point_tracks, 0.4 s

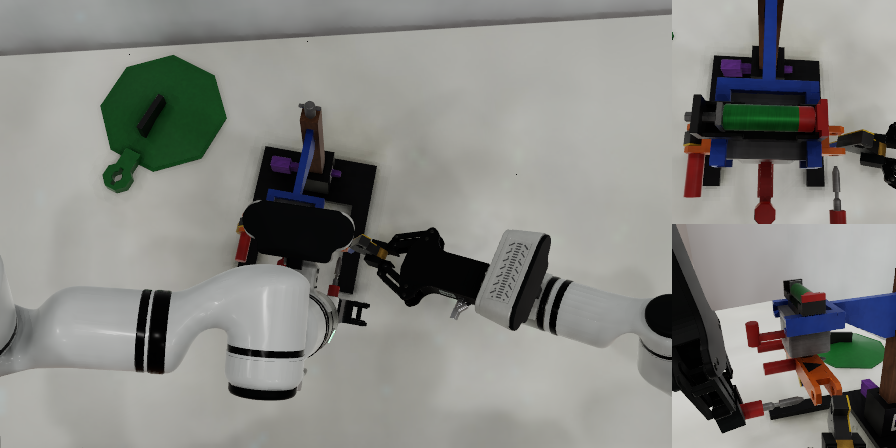R 49 35 965, -83 -23 51, 42 -86 29, 12. L -7 92 926, 8 9 99, 98 17 -10, 11. Camera 1038, 0 -29 -96
0: (473.2, 281.9, 0.905)
1: (372.6, 266.4, 0.961)
2: (383.7, 242.3, 0.970)
10: (319.0, 307.7, 0.807)
11: (343.7, 309.7, 0.924)
12: (316.2, 304.6, 0.927)

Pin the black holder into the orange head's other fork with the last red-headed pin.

0: (468.2, 280.5, 0.903)
1: (370.3, 262.2, 0.963)
2: (377.1, 247.1, 0.969)
10: (319.7, 307.0, 0.806)
11: (339.1, 308.1, 0.924)
12: (321.4, 304.8, 0.926)
